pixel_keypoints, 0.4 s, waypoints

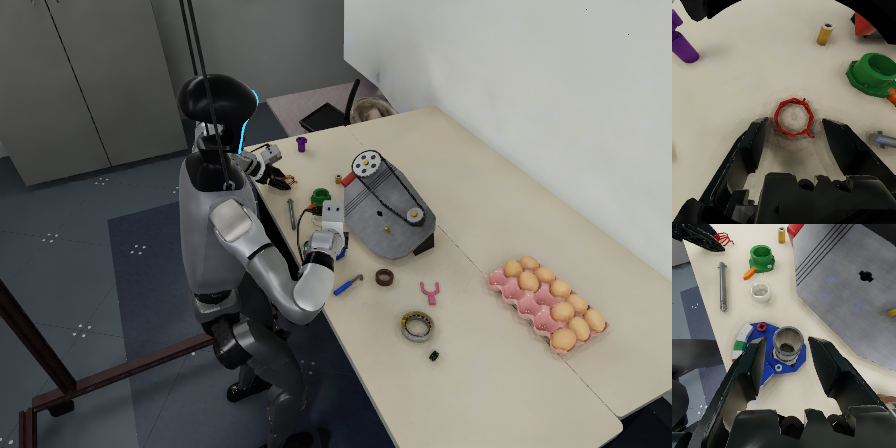R -8 31 1154, 4 -7 100, 100 5 -4, 44. L -155 -130 1408, 74 29 61, 35 60 -72, 62. Camera 863, 0 -74 -67

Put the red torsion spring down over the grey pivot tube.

R494527500482518500511520500 L417414500454447498447423502
